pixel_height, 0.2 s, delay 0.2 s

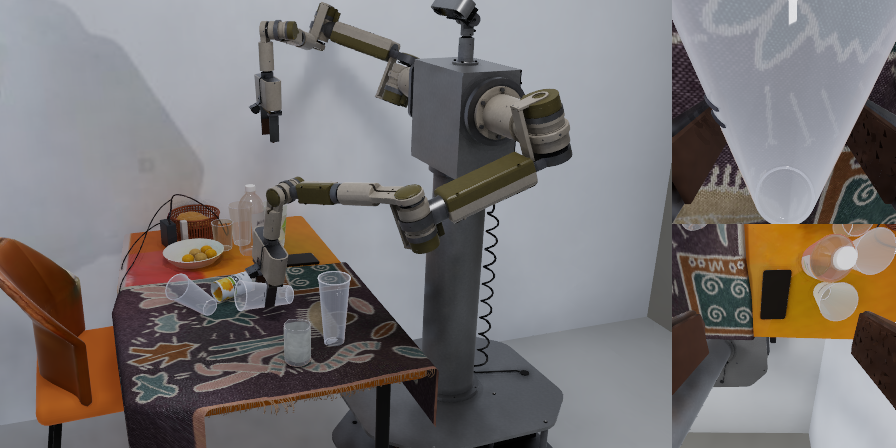R -194 512 2179, 2 100 2, -34 -1 94, 84. L -187 852 1798, -14 97 21, -42 -25 88, 65. Camera 912, 0 34 94, 100 0 0

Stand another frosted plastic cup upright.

R270134400 L260283103476495535496
